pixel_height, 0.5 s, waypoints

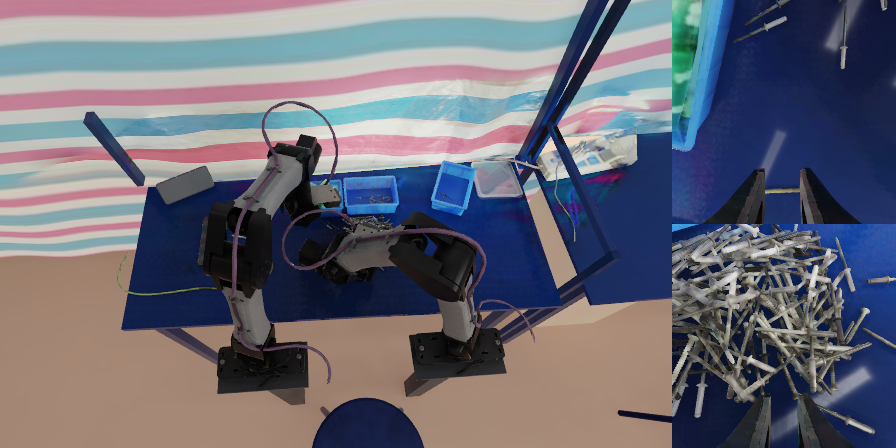R 56 945 421, 36 76 54, 90 -13 -42, 13. L -103 866 485, 0 100 -1, 43 -1 -90, 17. Camera 973, -2 88 48, 100 2 0

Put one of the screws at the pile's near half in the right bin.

R370261007495500492501 L304220107500500500501
